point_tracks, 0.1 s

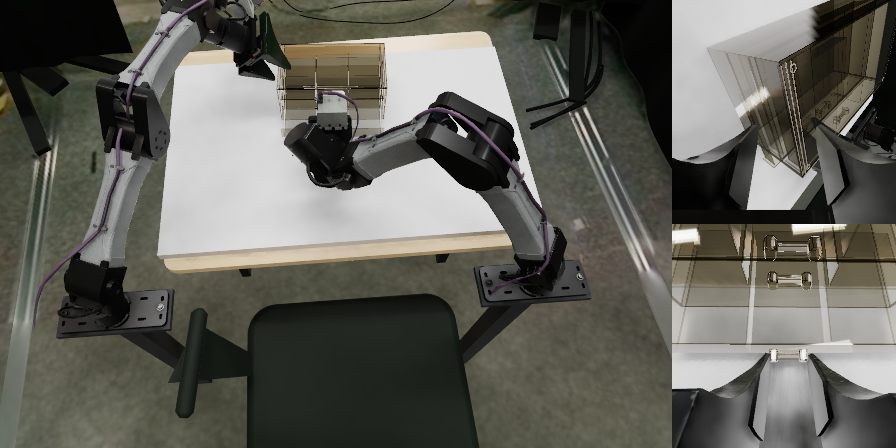R -8 -192 1099, 2 -67 74, 100 -1 -4, 35. L -129 -343 1096, 74 10 67, 67 -17 -72, 55. Camera 921, -1 -45 -89
0: (330.9, 168.8, 1.010)
1: (320.1, 137.4, 1.100)
2: (344.8, 136.8, 1.098)
10: (229.6, 50.6, 1.016)
11: (287.8, 61.7, 1.069)
12: (267.8, 75.1, 1.123)

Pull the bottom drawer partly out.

0: (333.2, 175.2, 1.000)
1: (323.6, 143.9, 1.091)
2: (343.7, 143.5, 1.090)
10: (231.1, 59.8, 1.031)
11: (286.8, 74.5, 1.091)
12: (265.6, 87.2, 1.140)
